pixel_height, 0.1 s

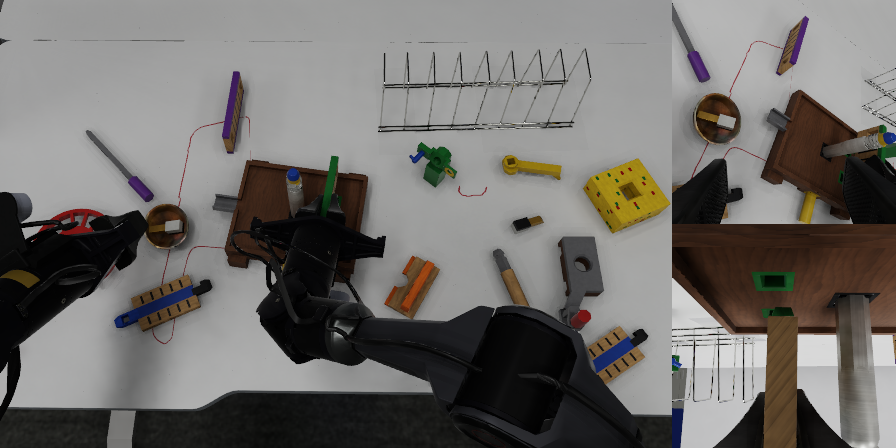R -17 755 371, 12 52 85, -99 -3 16, 10. L -247 642 281, 27 64 72, 82 -54 17, 62. Camera 853, -1 91 42, 100 1 0

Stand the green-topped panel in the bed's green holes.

R328209095501501496490 L114235211500500500501
